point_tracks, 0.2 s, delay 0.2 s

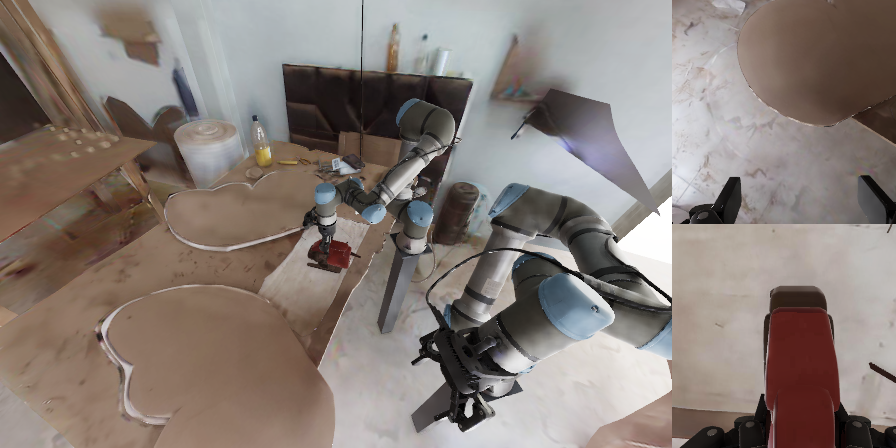R -34 105 1140, 1 71 70, 30 -67 68, 45. L 171 318 498, -48 70 53, -23 -68 69, 88. Camera 1005, 0 -72 -70
0: (327.4, 228.9, 1.055)
1: (325.7, 253.5, 1.118)
2: (330.5, 242.6, 1.162)
10: (472.5, 363.4, 0.435)
11: (412.9, 360.3, 0.536)
12: (439.4, 423.6, 0.461)

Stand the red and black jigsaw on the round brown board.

0: (325.9, 225.3, 1.028)
1: (325.6, 247.3, 1.104)
2: (327.5, 243.1, 1.121)
